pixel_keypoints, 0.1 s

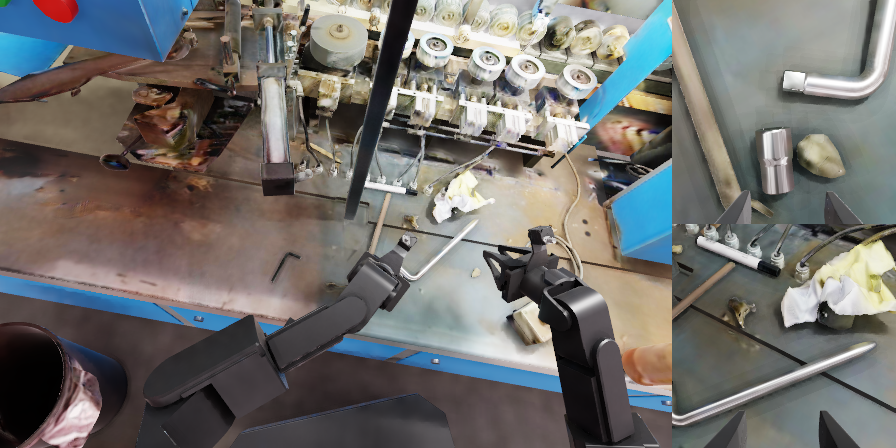R 304 56 686, -35 -44 83, 93 -28 24, 32. L 96 111 743, 22 7 97, 78 59 -22, 33. Camera 766, 9 -44 -89

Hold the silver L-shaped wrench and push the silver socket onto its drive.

R710599500646551499670537501 L539588501556594500533567501
